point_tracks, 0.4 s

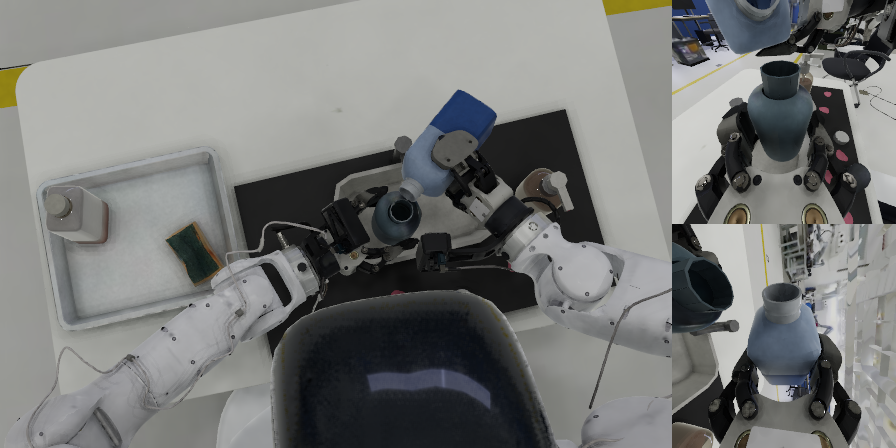R 138 -93 1125, -68 -68 28, 2 -39 -92, 73. L 90 -11 1209, 86 -48 16, 50 86 -12, 73. Camera 1348, 0 -15 -99
0: (504.0, 215.1, 1.092)
1: (434.0, 170.3, 1.168)
2: (443.3, 137.8, 1.082)
10: (326.2, 256.7, 1.190)
11: (414.3, 244.3, 1.203)
12: (381.9, 189.3, 1.214)

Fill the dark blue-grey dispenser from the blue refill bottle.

0: (499.1, 223.9, 1.079)
1: (437.0, 163.4, 1.133)
2: (435.4, 153.1, 1.082)
10: (326.2, 256.8, 1.190)
11: (407.3, 232.5, 1.206)
12: (389.0, 201.2, 1.212)
